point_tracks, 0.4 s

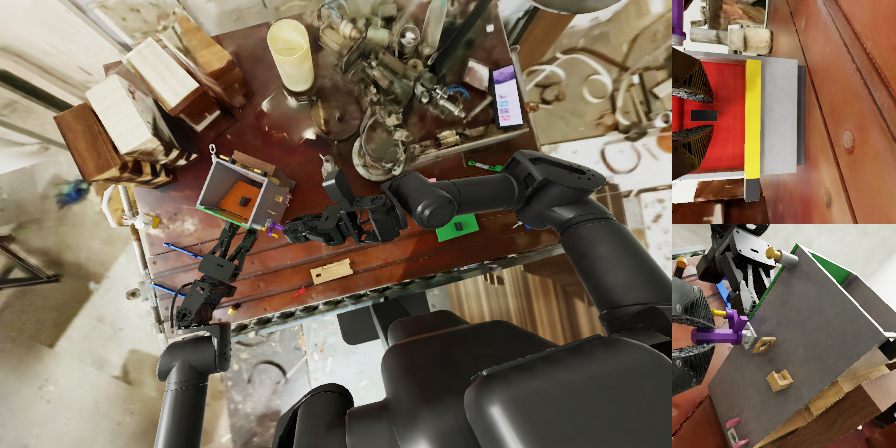R -126 15 564, -88 9 46, 29 -68 67, 14. L -238 -10 595, 35 -87 35, -93 -37 1, 22. Camera 700, -1 0 -100
0: (327.4, 225.8, 0.508)
1: (284.2, 234.5, 0.552)
2: (290.0, 225.2, 0.575)
10: (225.0, 261.4, 0.553)
11: (241.4, 217.5, 0.595)
12: (255.5, 223.2, 0.595)

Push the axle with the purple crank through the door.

0: (325.4, 224.9, 0.507)
1: (283.6, 231.7, 0.557)
2: (287.0, 226.3, 0.570)
10: (225.0, 261.4, 0.553)
11: (241.3, 217.5, 0.595)
12: (255.5, 223.2, 0.595)
